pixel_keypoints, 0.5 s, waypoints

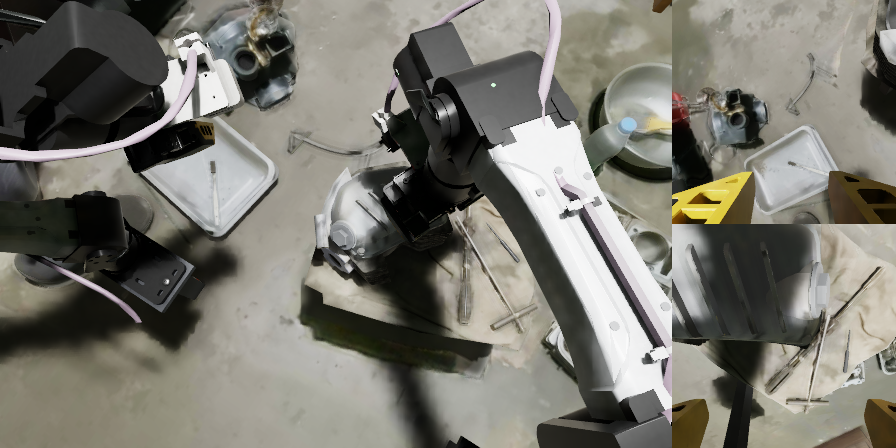R 125 -29 574, 8 23 97, 83 -55 6, 79. L -154 -126 517, 39 -25 89, 35 93 11, 36. Camera 1064, 0 -27 -96

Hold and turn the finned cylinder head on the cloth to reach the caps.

R578383545538480527590408543 L272336500369362500352295501
